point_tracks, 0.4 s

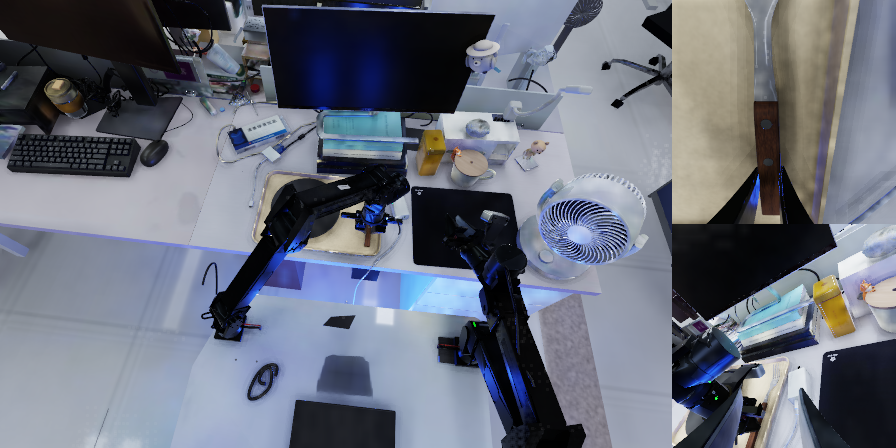R 287 -11 878, -31 -75 58, 82 10 57, 39. L 96 22 1053, -3 48 88, 99 12 -3, 14. Camera 959, 2 -47 -88
0: (480.3, 259.2, 0.808)
1: (445.9, 218.1, 0.861)
2: (461.2, 220.7, 0.895)
10: (373.6, 210.8, 0.948)
11: (374.4, 232.3, 1.053)
12: (362.8, 230.9, 1.054)

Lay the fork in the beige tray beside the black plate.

0: (480.3, 259.3, 0.808)
1: (445.8, 218.1, 0.861)
2: (461.2, 220.8, 0.895)
10: (373.7, 211.0, 0.948)
11: (376.9, 232.7, 1.052)
12: (360.8, 230.8, 1.054)
